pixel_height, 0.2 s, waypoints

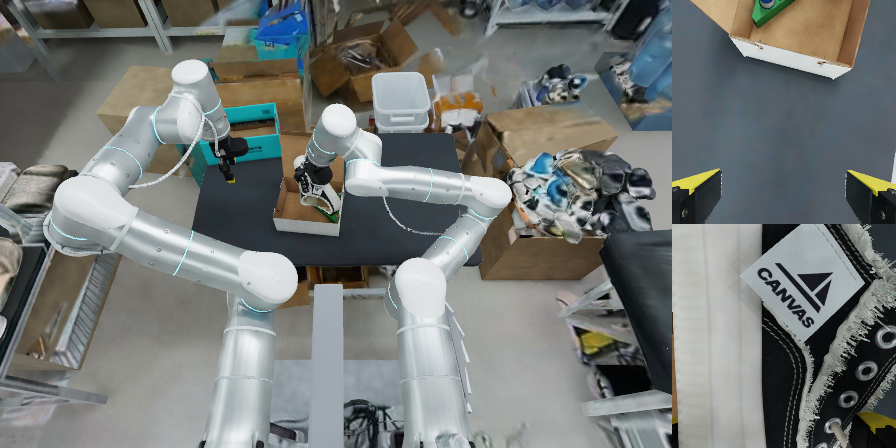R -132 1033 869, -30 91 29, -80 -8 -59, 80. L -409 996 857, 0 100 0, 12 0 -99, 85. Camera 1266, -2 85 53, 100 2 0

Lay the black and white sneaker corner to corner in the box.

R305176227502497501459 L232172270500500500501
